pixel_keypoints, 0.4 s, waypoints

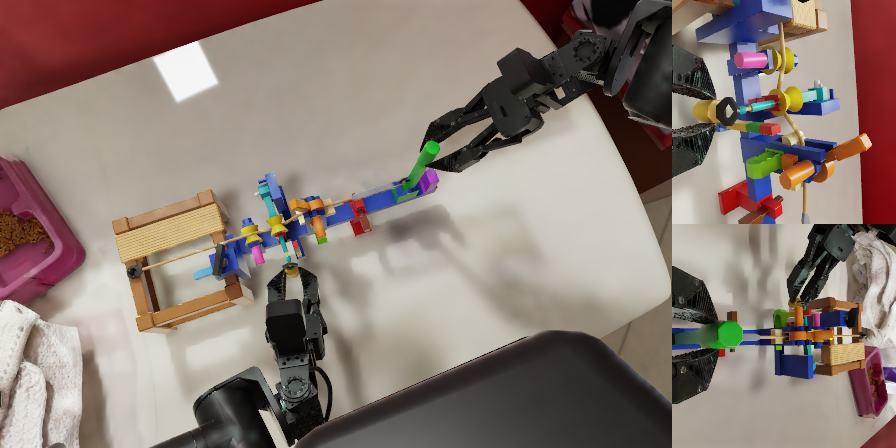R 145 -104 766, -71 40 58, -34 -91 22, 22. L -75 86 853, -11 -62 77, 99 -15 2, 22. Camera 942, 0 -24 -97

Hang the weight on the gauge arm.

R662339500595409503591391497 L458643503460561502449564502
